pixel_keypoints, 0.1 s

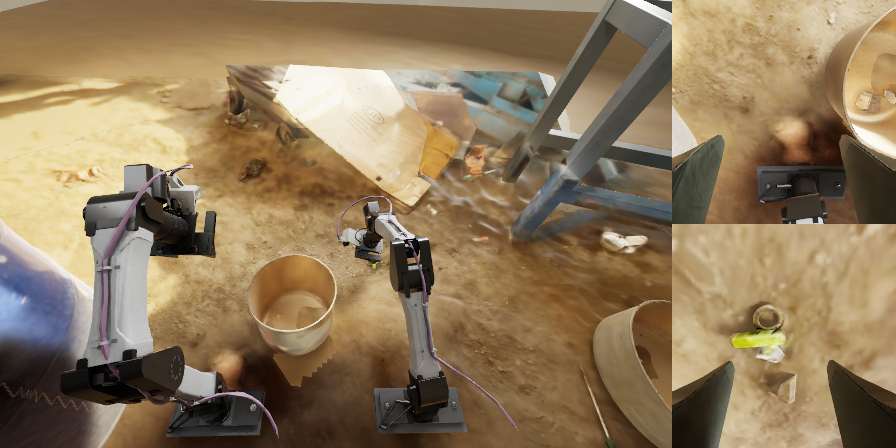R 147 120 1072, -17 53 83, 10 -83 55, 69. L -343 68 646, -2 21 98, 100 1 2, 87. Camera 923, 2 -66 -75

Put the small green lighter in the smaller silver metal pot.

R547525507537564502538530509 L329532500381542500337541500
